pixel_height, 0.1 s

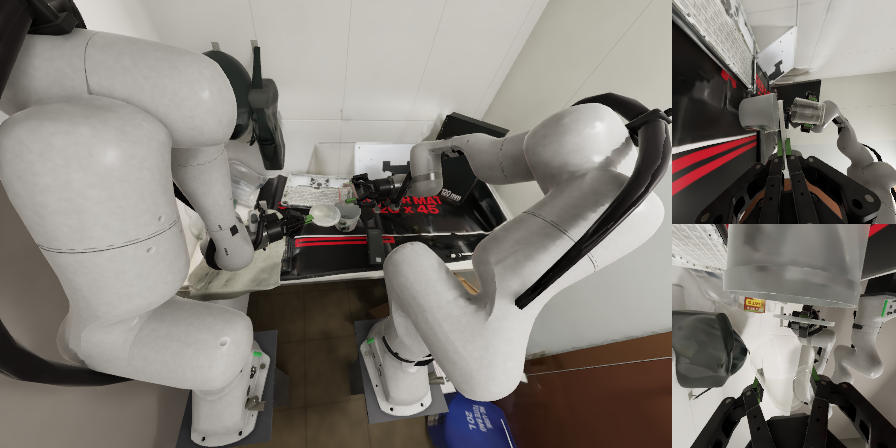R 65 528 588, -98 5 -19, 19 23 -95, 65. L -65 593 514, 85 9 51, 7 -100 5, 6. Camera 719, 4 77 64, 100 -5 0

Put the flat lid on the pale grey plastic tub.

R346191198488500502459 L317216124501500499494
